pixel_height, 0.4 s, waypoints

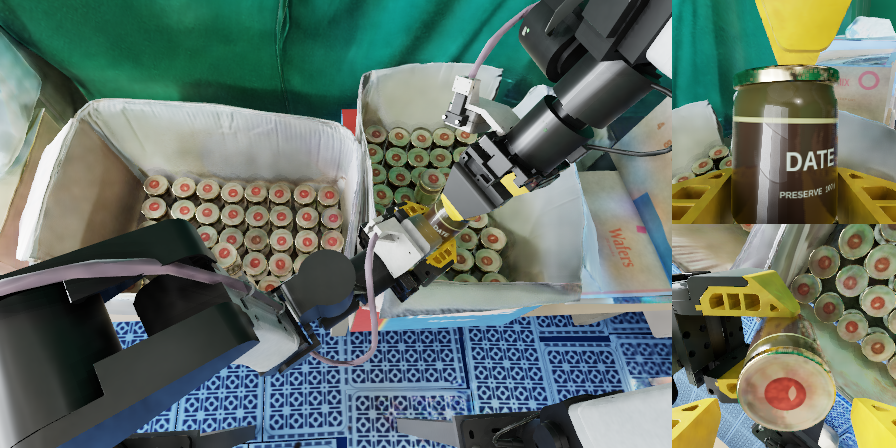R 171 365 221, -37 92 -15, 76 39 51, 64. L 142 427 213, 83 -5 56, 56 6 -82, 47. Camera 888, 3 89 46, 100 -3 0

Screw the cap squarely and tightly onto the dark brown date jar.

R471201524542399516499 L434230461500500500455
